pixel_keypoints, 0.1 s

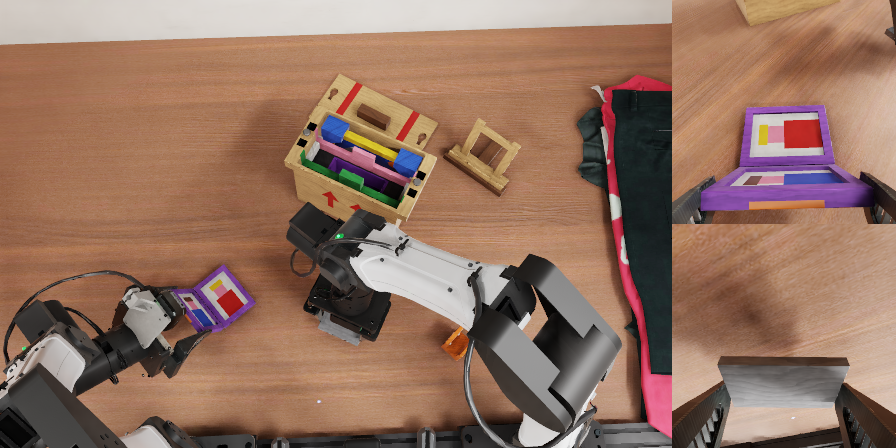R 11 149 856, -10 55 83, 91 39 -15, 65. L -223 133 848, 62 -31 72, 66 71 -26, 84. Camera 896, 0 -36 -93

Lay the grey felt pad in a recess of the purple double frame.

R485576494463621491488643498 L281689500365655506340609494
